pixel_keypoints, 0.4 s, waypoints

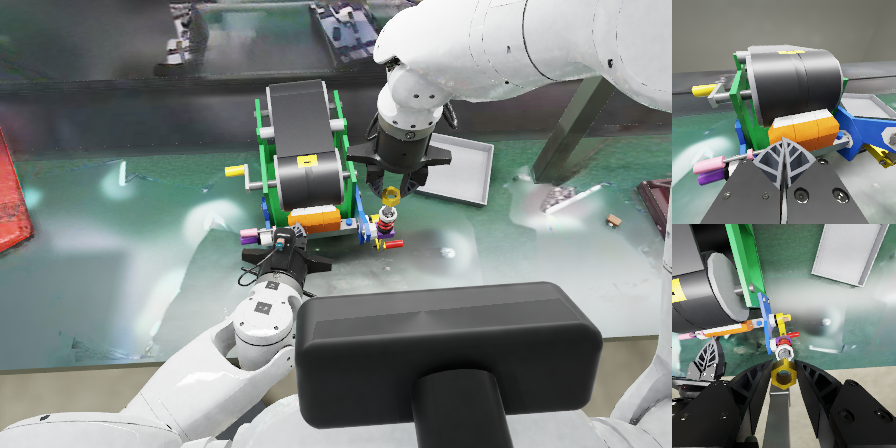R 88 -48 741, -3 53 85, 100 3 1, 27. L -70 9 847, 11 -57 82, 99 11 -5, 0. Camera 872, 0 -50 -87

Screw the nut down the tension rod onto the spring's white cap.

R565387514548461512561462512 L448572500467508500456507500
